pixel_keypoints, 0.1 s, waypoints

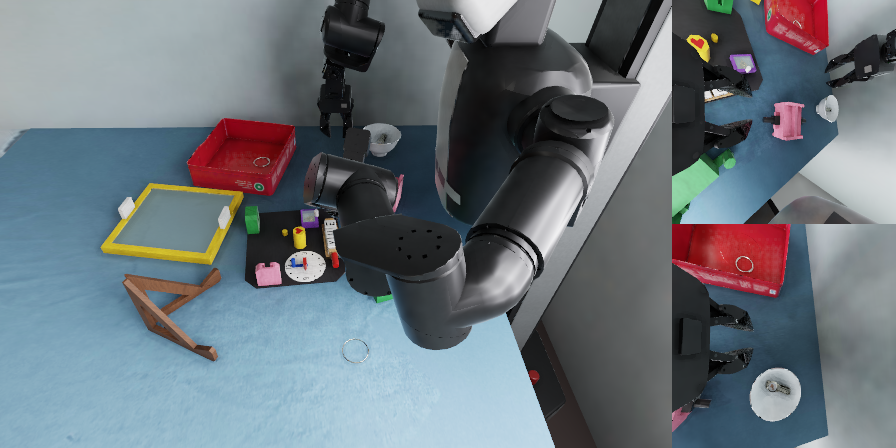R 2 -256 1195, 3 48 88, 100 5 -6, 32. L 47 -39 977, 15 7 99, 97 20 -16, 43. Camera 724, 0 -73 -68

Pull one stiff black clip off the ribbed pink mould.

R500321500493366500508367500 L523465542544469534521463537
